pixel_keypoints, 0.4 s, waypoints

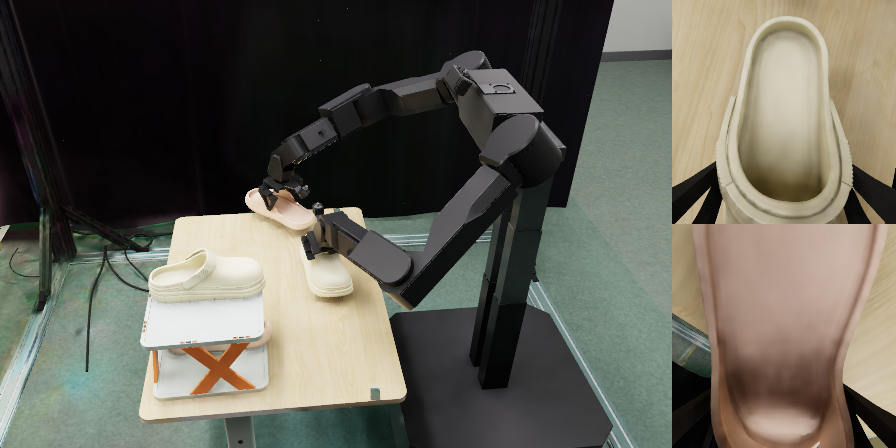R -178 -72 1968, -14 75 64, -63 43 -65, 89. L -34 80 1714, -16 47 87, 94 -21 28, 80. Camera 1122, 0 -83 -56

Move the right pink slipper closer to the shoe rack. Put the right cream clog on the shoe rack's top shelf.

R446418500450458494436471507 L492510494496535492475542498
